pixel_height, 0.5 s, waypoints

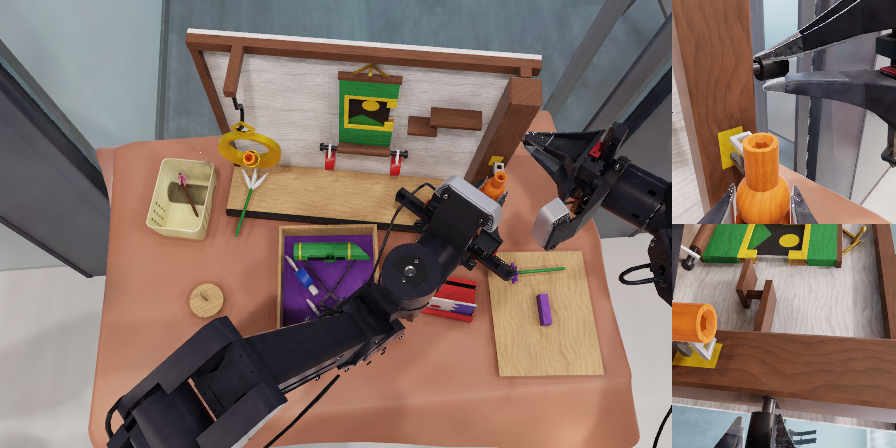R 234 583 333, -74 17 65, -12 -99 13, 16. L 188 640 293, 65 1 76, 76 -1 -65, 26. Camera 813, -1 93 37, 100 1 0

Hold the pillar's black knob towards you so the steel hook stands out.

R538142230500500500484 L487196162499499501474
